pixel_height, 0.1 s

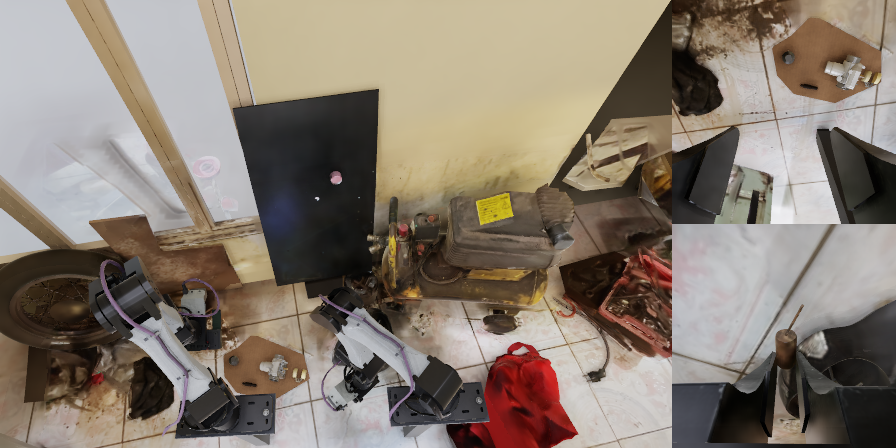R 57 1375 288, -17 98 -10, -65 -3 76, 18. L -396 1119 345, -1 91 41, 100 -1 4, 86. Camera 1443, -2 84 54, 100 2 0

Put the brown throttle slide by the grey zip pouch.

R349381074499487501482 L203341324500500500501
